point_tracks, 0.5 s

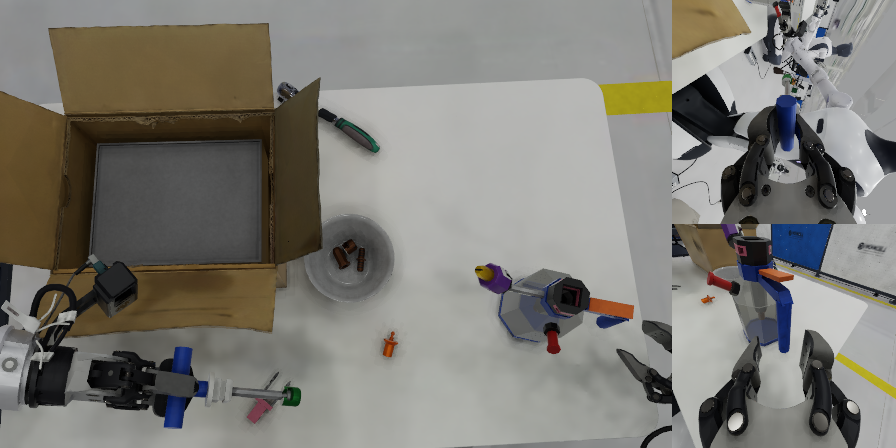R 418 160 854, -70 -66 28, 70 -70 10, 50. L -154 168 630, 96 15 25, 29 -39 -87, 19. Camera 970, 0 -25 -97
0: (710.6, 402.6, 0.821)
1: (619.5, 357.0, 0.851)
2: (652.0, 321.0, 0.858)
10: (61.9, 377.0, 0.600)
11: (187.9, 384.3, 0.613)
12: (185.0, 390.1, 0.647)

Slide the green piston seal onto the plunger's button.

0: (693.2, 387.7, 0.830)
1: (606.0, 340.3, 0.860)
2: (635.0, 309.2, 0.866)
10: (61.9, 377.1, 0.600)
11: (187.2, 385.7, 0.622)
12: (185.7, 388.7, 0.639)
